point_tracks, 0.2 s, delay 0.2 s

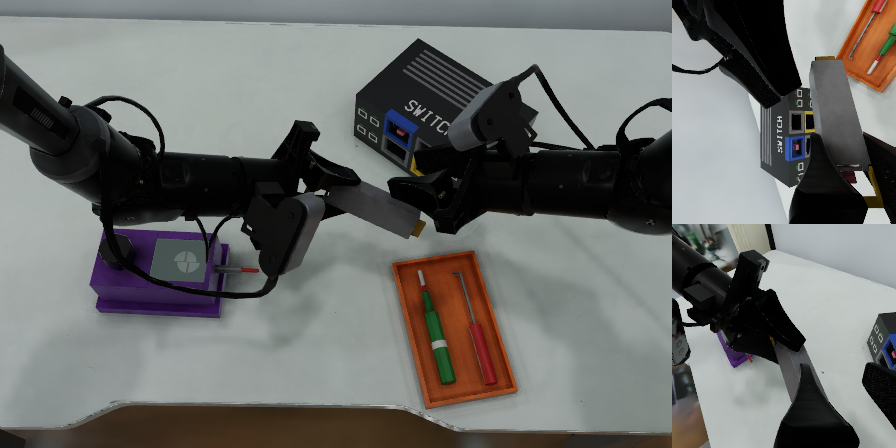R 79 -51 634, -79 -12 61, 55 -59 59, 47. L 5 -34 658, 82 0 58, -37 77 52, 30. Camera 707, 1 -48 -88
0: (528.9, 183.2, 0.561)
1: (397.4, 191.7, 0.614)
2: (429.0, 156.0, 0.653)
10: (237.5, 187.9, 0.589)
11: (332.5, 210.4, 0.671)
12: (350.2, 172.5, 0.645)

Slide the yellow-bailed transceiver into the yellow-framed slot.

0: (520.1, 190.2, 0.564)
1: (406.9, 174.2, 0.645)
2: (455.3, 146.8, 0.671)
10: (260.1, 194.1, 0.603)
11: (354.3, 197.4, 0.680)
12: (357.2, 179.7, 0.673)
